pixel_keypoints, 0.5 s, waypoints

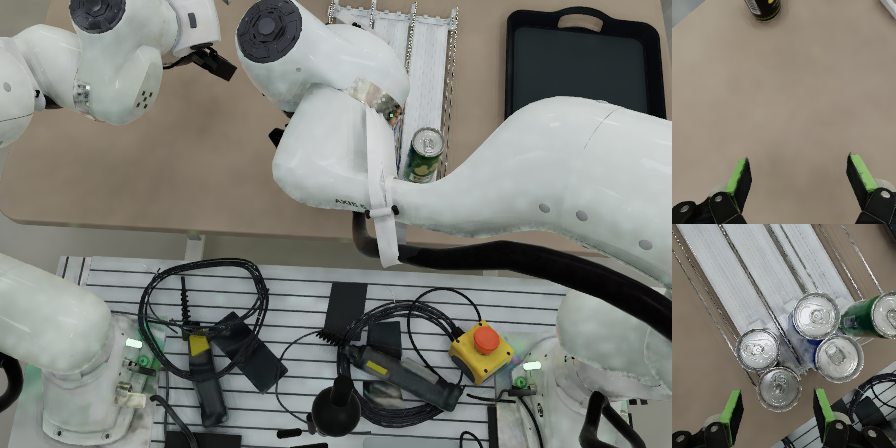R -7 -147 926, 18 11 98, 80 56 -21, 64. L -221 -289 1059, 16 -8 98, 82 57 -9, 83. Camera 980, 1 -36 -93

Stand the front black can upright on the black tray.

R480355578473363568518407569
